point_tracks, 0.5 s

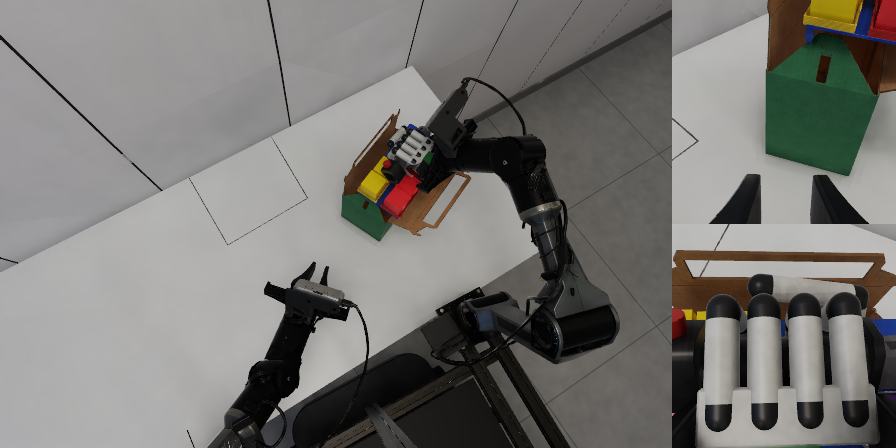R 171 -136 806, -45 -14 88, 60 -78 18, 68. L -35 95 813, 30 -70 64, 95 29 -12, 21. Camera 1038, 0 -31 -95
0: (466.9, 155.0, 0.700)
1: (409.6, 172.0, 0.798)
2: (434.8, 138.8, 0.814)
10: (297.0, 323.7, 0.735)
11: (328.3, 274.8, 0.810)
12: (309.0, 268.6, 0.815)

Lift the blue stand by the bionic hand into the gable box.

0: (464.8, 148.5, 0.705)
1: (411.7, 158.7, 0.803)
2: (425.0, 141.5, 0.813)
10: (318.2, 312.9, 0.736)
11: (350.4, 263.1, 0.800)
12: (330.8, 255.9, 0.805)
